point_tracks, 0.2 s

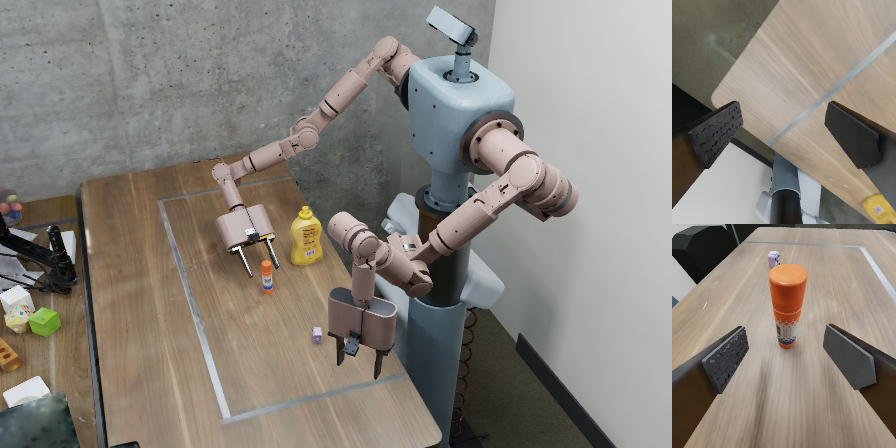R -212 128 2063, 41 87 -26, -87 28 -41, 76. L 51 314 1590, -2 84 54, -89 -26 37, 82. Camera 1334, 0 -83 -56
0: (247.2, 232.0, 2.095)
1: (277.7, 263.3, 2.083)
2: (247.7, 273.5, 2.044)
10: (361.1, 323.9, 1.525)
11: (338.5, 357.5, 1.609)
12: (379.9, 372.7, 1.571)

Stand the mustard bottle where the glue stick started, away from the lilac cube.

0: (245.3, 228.7, 2.096)
1: (275.9, 260.1, 2.085)
2: (245.6, 270.2, 2.045)
